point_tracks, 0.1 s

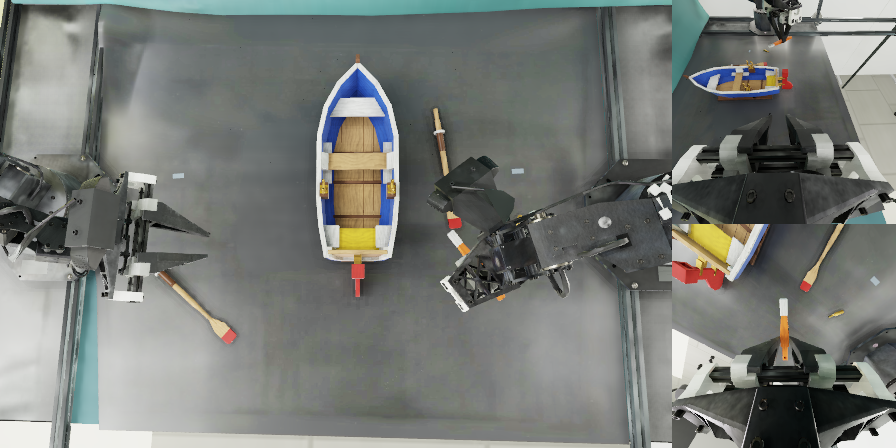R 200 61 706, -3 21 98, 80 -58 15, 14. L -176 26 650, 86 13 49, -5 98 -18, 22. Camera 816, -3 -18 -98
0: (513.5, 256.0, 0.588)
1: (471.8, 275.9, 0.703)
2: (490.7, 261.3, 0.708)
10: (93.6, 232.8, 0.591)
11: (195.6, 261.1, 0.646)
12: (198.8, 228.3, 0.654)

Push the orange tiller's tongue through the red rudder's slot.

0: (486.1, 238.0, 0.575)
1: (450.2, 257.1, 0.691)
2: (462.9, 250.4, 0.694)
10: (93.7, 232.7, 0.591)
11: (195.5, 261.3, 0.646)
12: (198.8, 228.1, 0.654)
